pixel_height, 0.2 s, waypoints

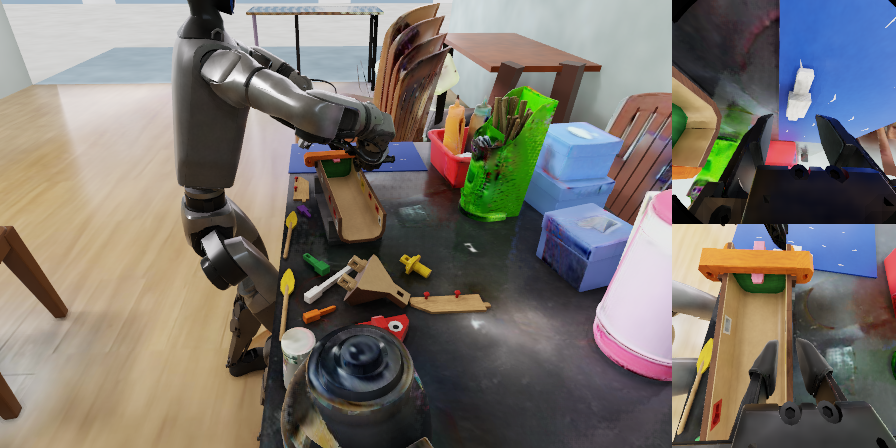R 61 402 867, -14 74 66, 98 2 19, 20. L 13 468 1109, 47 88 2, -11 4 99, 48. Camera 519, 0 54 84, 100 0 0

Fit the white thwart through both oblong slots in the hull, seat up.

R363168119500500500501 L341154047505508496500
